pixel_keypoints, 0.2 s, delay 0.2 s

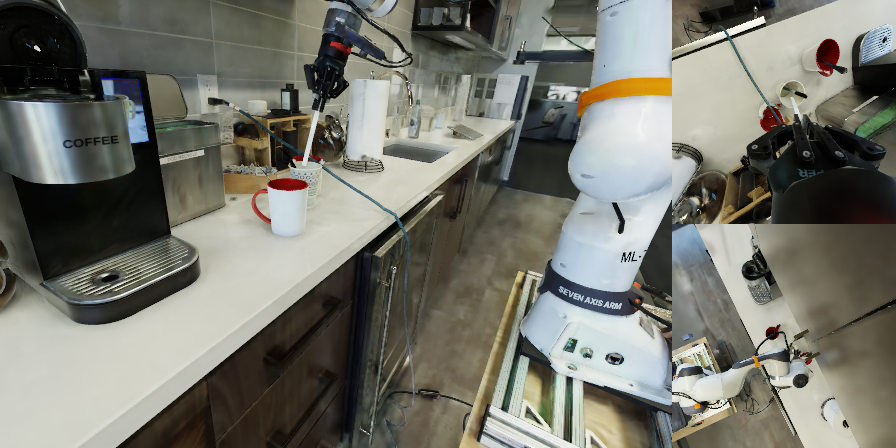R -45 -303 878, -30 92 23, -76 -9 -65, 12. Camera 342, 6 -91 -40

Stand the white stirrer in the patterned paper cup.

R493303530483373526476370535
